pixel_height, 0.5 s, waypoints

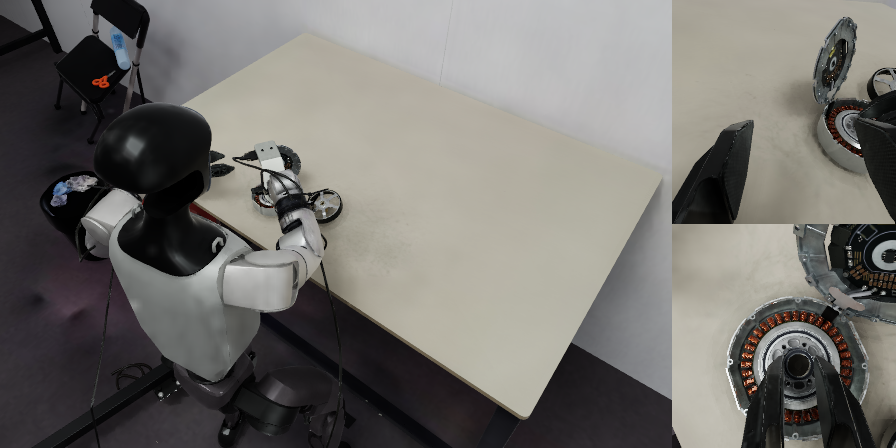R -151 839 866, -25 72 65, 93 0 36, 19. L -259 785 911, 86 26 44, 49 -16 -86, 61. Camera 877, -1 74 68, 100 1 0

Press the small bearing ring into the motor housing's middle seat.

R272192039501500500512 L225162092500500500499
